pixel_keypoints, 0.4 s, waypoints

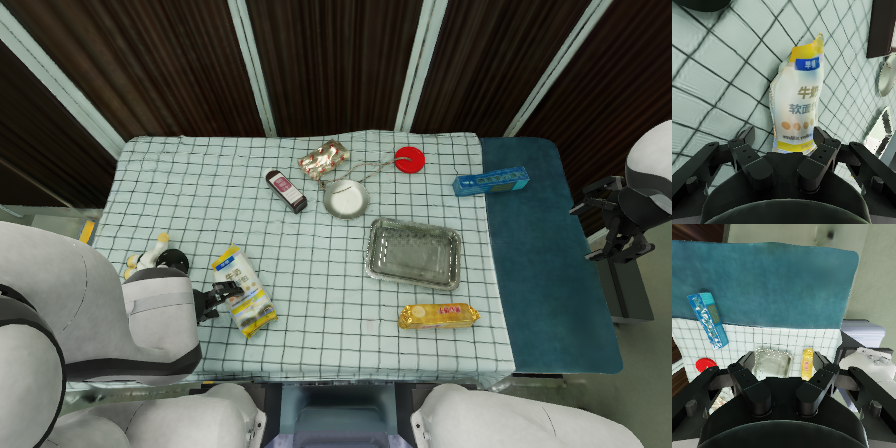R 469 18 638, -16 42 89, 2 90 -42, 85. L -263 191 816, 41 14 90, 73 -64 -23, 85. Camera 865, -1 -42 -91

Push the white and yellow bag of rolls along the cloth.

R807469500736476502756555498 L360605537411585533385618531
